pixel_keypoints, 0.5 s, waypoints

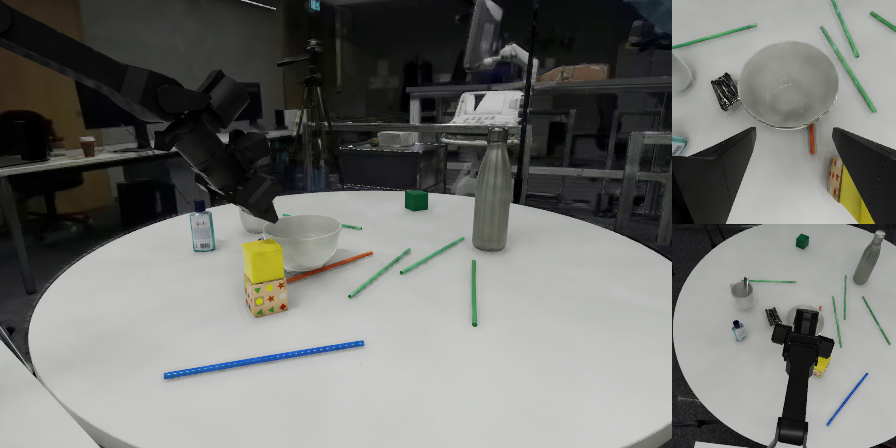R -129 -21 721, 45 59 67, 66 29 -69, 70. Camera 313, -3 -96 -28

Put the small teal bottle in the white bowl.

R358432618376456618412467671
